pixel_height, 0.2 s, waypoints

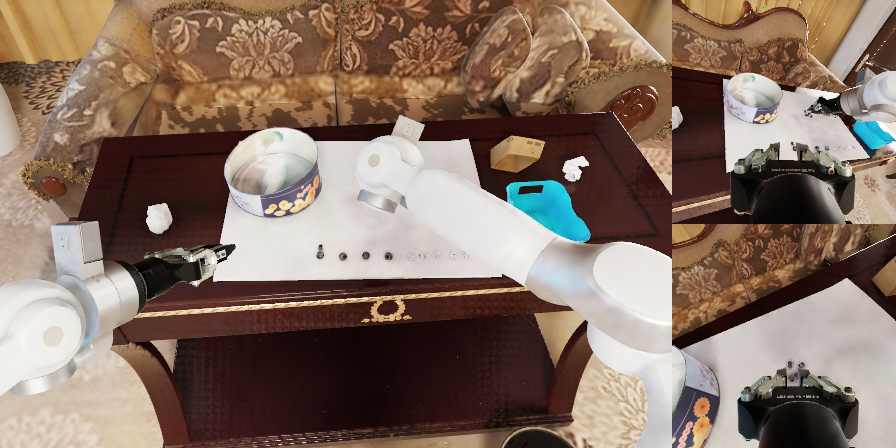R 99 728 740, 7 75 66, 92 21 -33, 16. L -164 596 473, 47 50 73, 88 -37 -31, 24. Camera 765, 0 75 66, 100 0 0

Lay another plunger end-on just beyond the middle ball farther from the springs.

R386184034500500500499 L224248169500500500501
